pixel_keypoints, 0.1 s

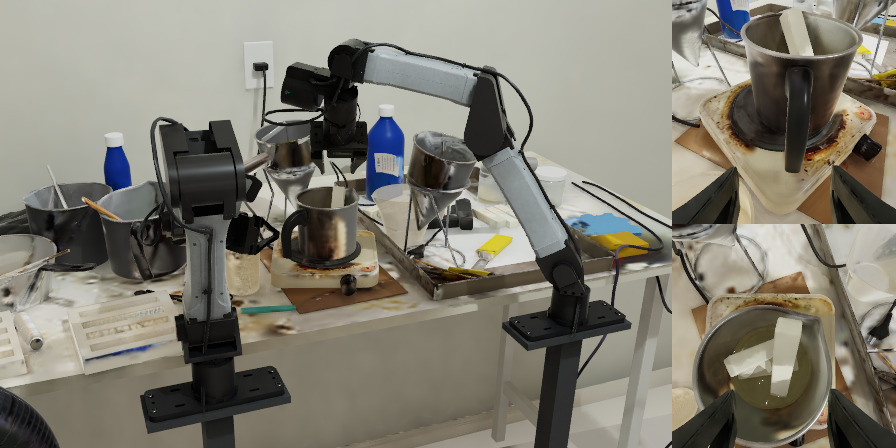R 2 -107 1428, -3 59 81, 100 0 4, 53. L -133 12 1377, 62 3 78, 76 21 -62, 53. Camera 675, 0 -92 -38

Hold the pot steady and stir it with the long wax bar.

R499358500480422503519421501 L380509504444516502420502501
